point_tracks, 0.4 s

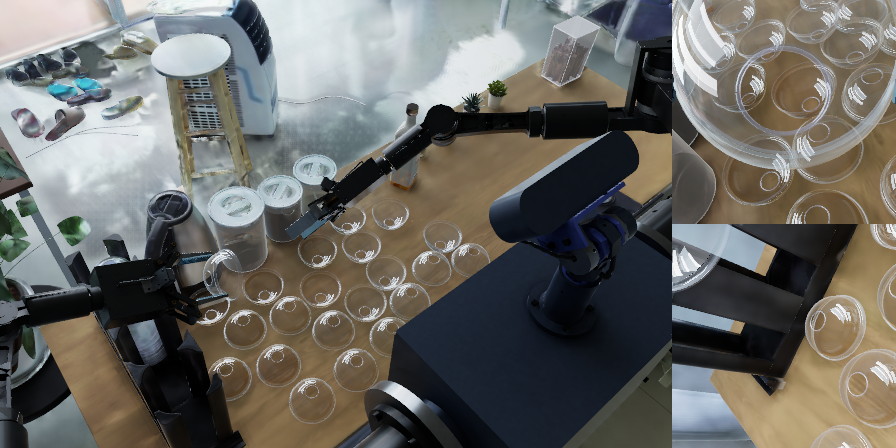R -78 21 1108, -78 61 12, 16 1 99, 83. L -216 94 1034, 74 -10 67, 41 86 -32, 74. Camera 1114, 0 -67 -74
0: (344.6, 196.2, 1.093)
1: (288.8, 234.9, 1.057)
2: (301.4, 234.7, 1.158)
10: (151.4, 288.7, 0.954)
11: (224.3, 300.6, 1.019)
12: (206.3, 253.8, 1.049)

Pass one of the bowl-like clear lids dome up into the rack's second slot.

0: (346.1, 196.2, 1.104)
1: (294.2, 240.5, 1.081)
2: (305.0, 229.8, 1.182)
10: (140.4, 283.3, 0.934)
11: (207.9, 306.4, 1.010)
12: (198.3, 255.6, 1.035)
